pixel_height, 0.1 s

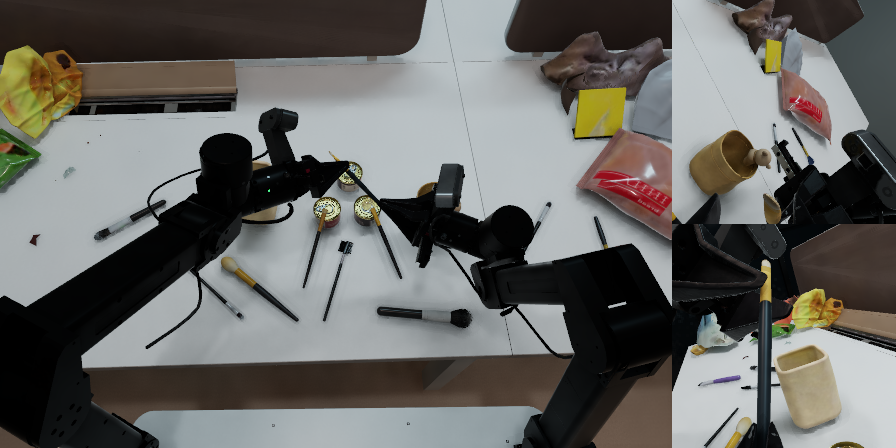R 76 670 373, -94 -14 32, 28 27 92, 5. L 0 617 410, 85 24 47, 47 -76 -46, 32. Camera 849, 0 89 45, 100 0 0

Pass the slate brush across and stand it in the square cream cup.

R386206177500500500495 L340168229500500500468
